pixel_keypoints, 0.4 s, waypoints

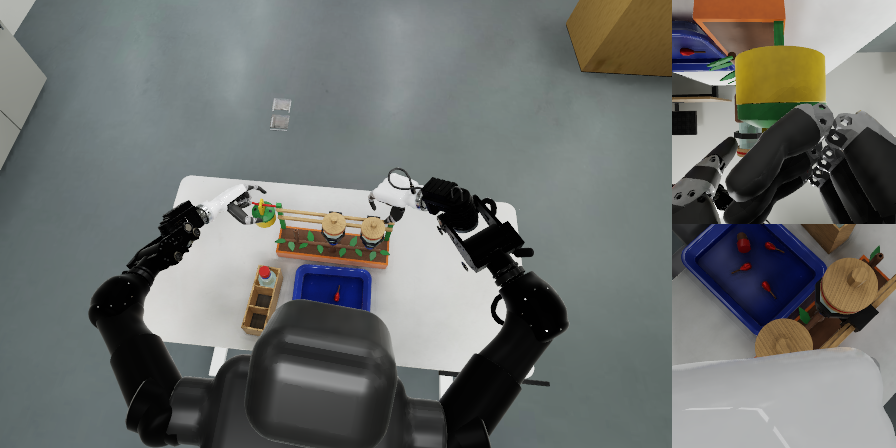R 112 -23 1028, -33 63 70, -64 -70 32, 36, tips -37 129 191, -36 186 197, -41 131 146, -61 134 136, -82 139 129. L -210 -48 1155, 94 20 26, 7 -90 43, 79, tips 51 93 184, 51 202 192, 56 125 144, 76 130 135, 97 134 126. Camera 1180, 2 -44 -90

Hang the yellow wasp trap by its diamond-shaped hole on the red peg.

R565437501553500499536474501t500501500i500499500 L368457488416445491408498486t500497499i499504498
